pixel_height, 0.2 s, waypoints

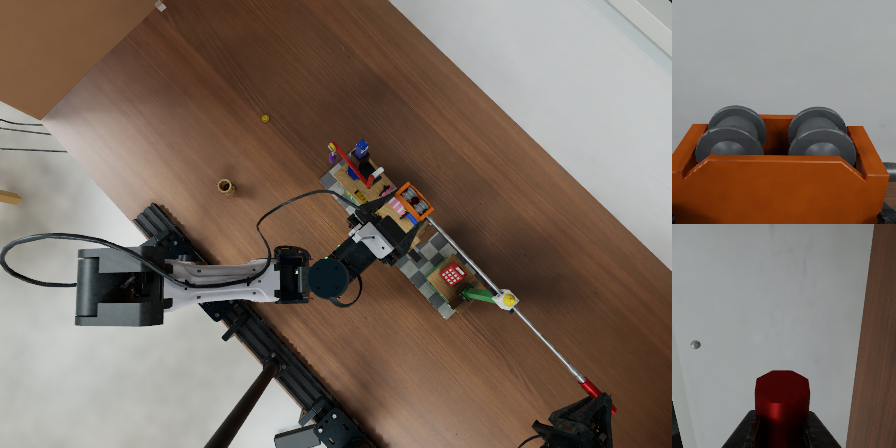R 396 639 -205, 70 27 66, -21 96 -17, 16. L 113 652 96, 74 -1 67, 67 -1 -74, 61. Camera 911, -1 99 11, 100 1 0

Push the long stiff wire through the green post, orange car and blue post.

R598402273499501498484 L408207269500501500460
